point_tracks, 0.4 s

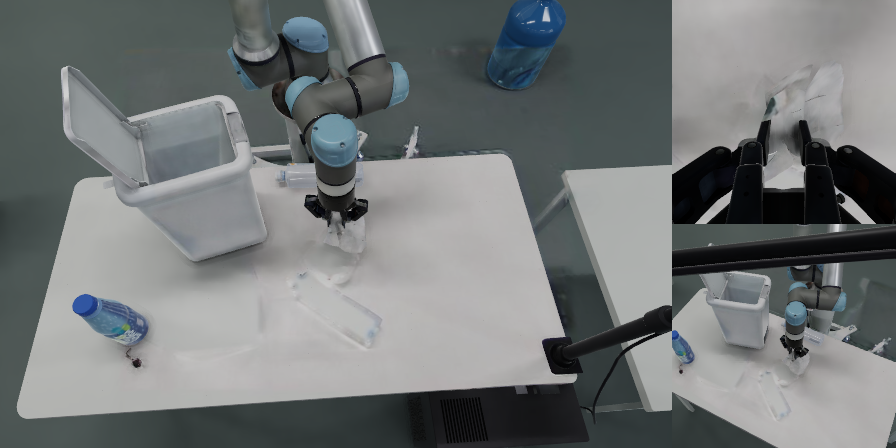R 1 -6 953, 1 45 89, 99 9 -5, 28. Camera 952, -1 -45 -89
0: (336.2, 194.5, 0.846)
1: (326.2, 220.5, 0.954)
2: (346.8, 222.4, 0.952)

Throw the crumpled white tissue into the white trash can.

0: (320.8, 156.8, 0.742)
1: (318.4, 190.5, 0.850)
2: (327.9, 192.7, 0.848)
